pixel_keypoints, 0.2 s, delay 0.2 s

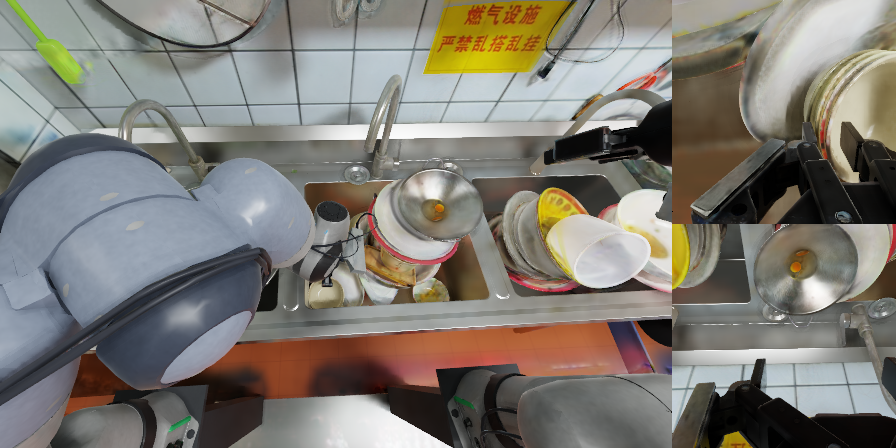R 375 -104 423, -7 -2 100, -100 4 -7, 88. L -32 170 860, -7 58 81, 2 81 -58, 26. Camera 937, 3 -50 -87

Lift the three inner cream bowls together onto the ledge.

L491553513490590512490570511
